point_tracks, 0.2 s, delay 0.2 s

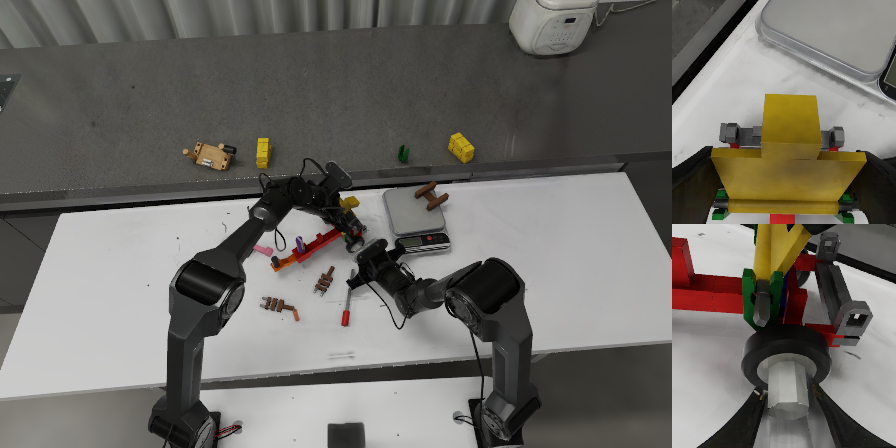R 65 73 1027, -42 -36 83, 81 -57 16, 20. L 18 -31 990, 51 13 85, 57 69 -45, 74. Camera 933, -2 -53 -85
0: (387.0, 275.3, 0.928)
1: (355.5, 257.6, 1.024)
2: (368.1, 248.5, 1.031)
10: (315.6, 202.4, 0.888)
11: (354.7, 224.5, 0.969)
12: (332.3, 198.3, 1.011)

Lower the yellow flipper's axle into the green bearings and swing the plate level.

0: (387.6, 275.8, 0.930)
1: (358.9, 255.7, 1.027)
2: (365.2, 251.0, 1.030)
10: (308.4, 202.7, 0.877)
11: (345.5, 228.2, 0.959)
12: (324.4, 202.7, 1.002)
